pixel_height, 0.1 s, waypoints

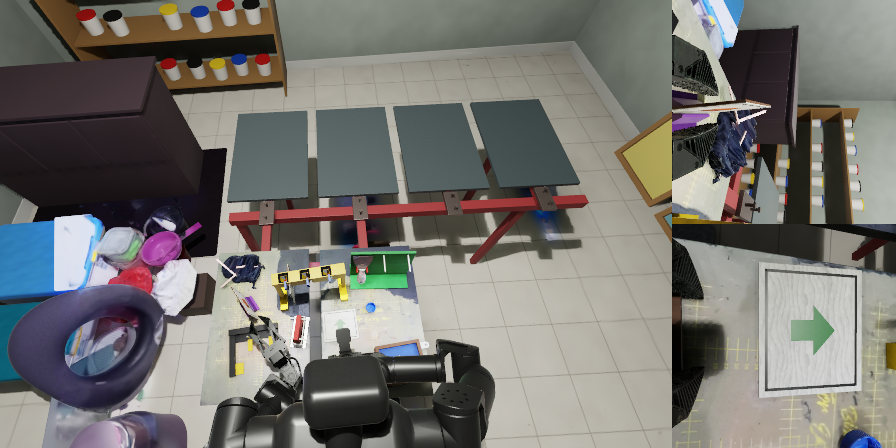R 7 1347 160, -4 95 31, 99 0 12, 63. L -326 1260 276, -61 2 79, 79 0 61, 27. Camera 1351, -2 88 48, 100 2 0

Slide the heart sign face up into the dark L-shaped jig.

R346360004500500500499 L256320092500501500501
